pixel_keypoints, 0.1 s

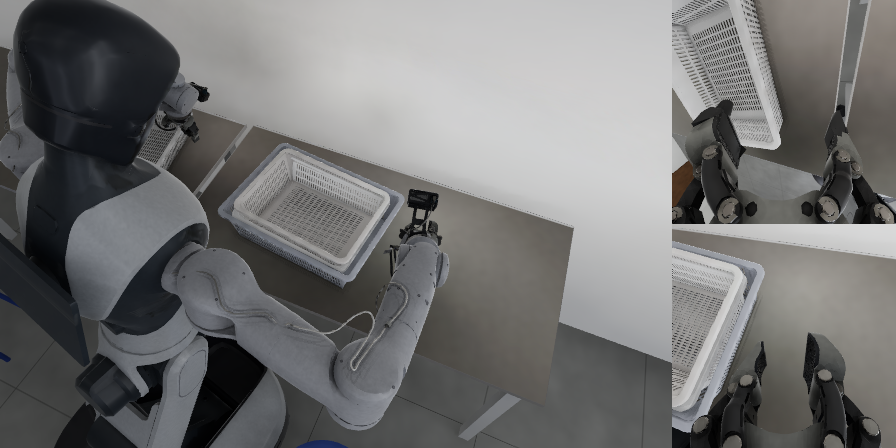R 215 11 1171, 16 -32 93, 98 17 -11, 39. L -486 -297 1466, -22 23 95, 83 56 6, 85. Camera 1215, 0 -57 -82

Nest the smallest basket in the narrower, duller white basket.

R584532500573504500593510500 L336325519353362521319337510
